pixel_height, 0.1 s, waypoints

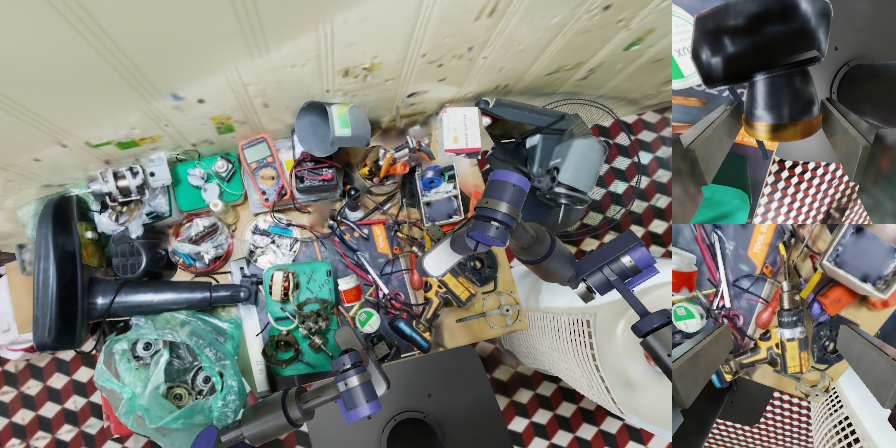R 227 923 81, -1 100 0, 78 0 62, 73. L 90 1061 -172, 22 96 -15, 52 -25 -82, 53. Camera 1141, 0 99 15, 100 0 0

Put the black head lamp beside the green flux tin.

R437252217500500500499 L370359059500500501494
